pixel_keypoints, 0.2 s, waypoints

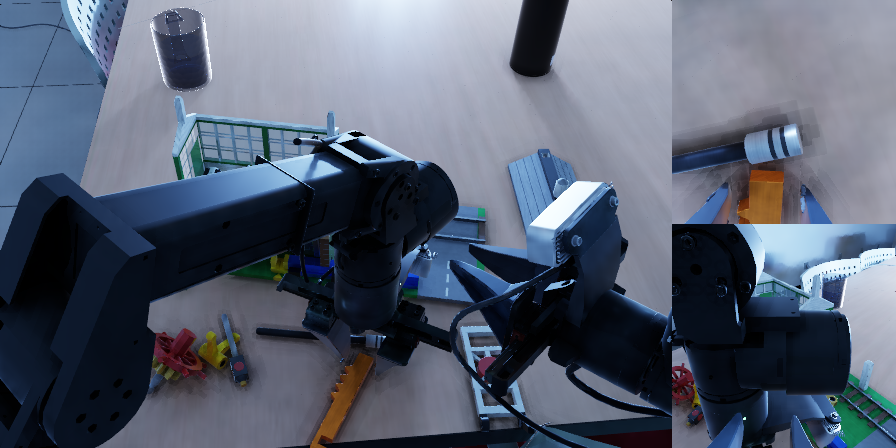R 111 31 539, -72 -42 56, 69 -49 52, 22. L 27 135 685, -1 69 72, 91 30 -29, 34. Camera 601, 0 -70 -72

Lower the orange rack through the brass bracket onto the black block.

R782675500625578502652541498 L530590504553716503500685505
